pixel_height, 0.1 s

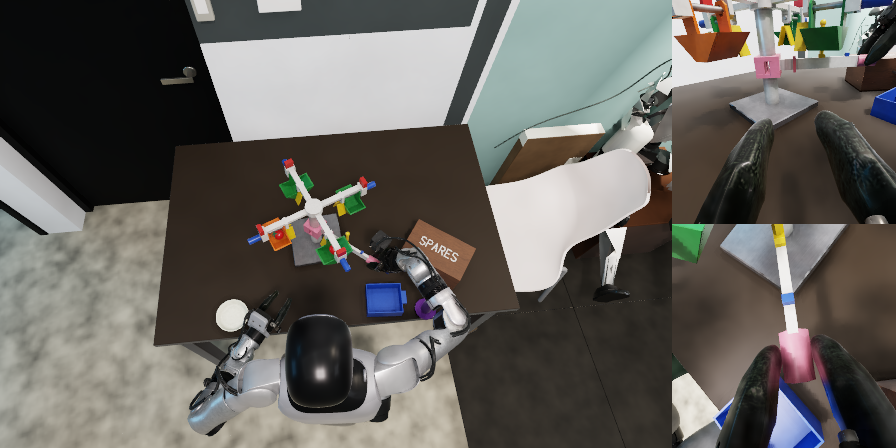R 114 1089 437, -52 80 30, 57 6 82, 22. L -144 1096 328, 53 1 85, 85 0 -53, 30. Camera 1198, 1 89 45, 100 -1 0

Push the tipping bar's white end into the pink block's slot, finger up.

R371260109499500500478 L281299102500500500500
